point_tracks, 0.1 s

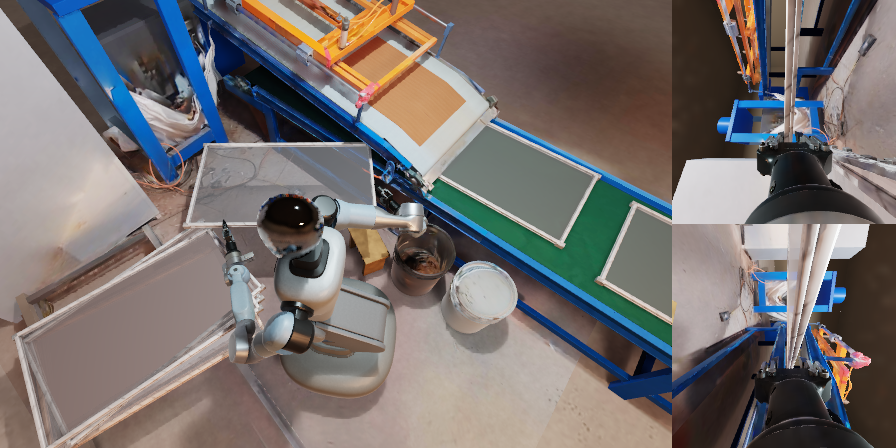R 201 -184 1795, -60 -67 43, -1 -53 -85, 47. L -532 -5 1668, -37 -79 49, 0 52 85, 27. Camera 1947, 0 -52 -85
0: (390.8, 203.2, 1.744)
1: (374.5, 192.1, 1.824)
2: (375.6, 184.1, 1.767)
10: (230.3, 243.5, 1.609)
11: (226.1, 225.5, 1.688)
12: (223.4, 220.3, 1.648)

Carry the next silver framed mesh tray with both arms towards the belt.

0: (397.1, 204.0, 1.703)
1: (380.6, 192.2, 1.783)
2: (382.0, 184.0, 1.725)
10: (230.3, 243.5, 1.609)
11: (225.4, 224.0, 1.676)
12: (224.2, 221.8, 1.659)
